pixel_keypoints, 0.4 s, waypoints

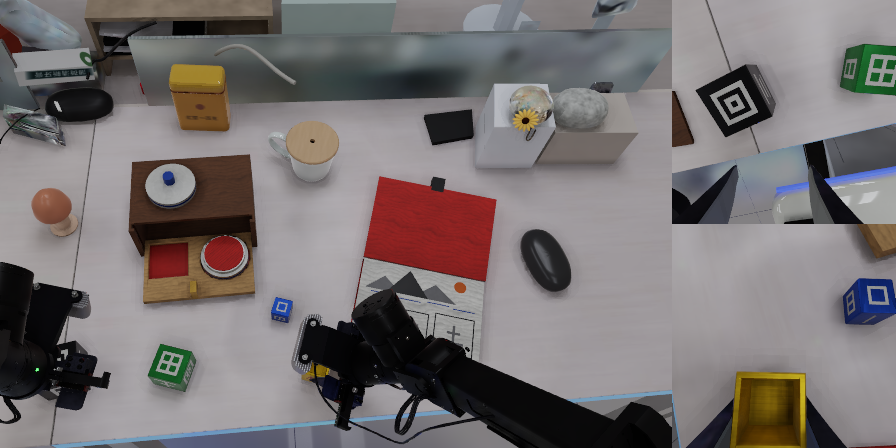R -23 211 846, -65 23 72, 24 -84 49, 38. L -344 195 711, -5 37 93, 99 17 -1, 50. Camera 865, 7 -50 -86

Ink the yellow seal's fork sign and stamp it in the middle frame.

R540708503480725511483705489 L178714500249742500198729500
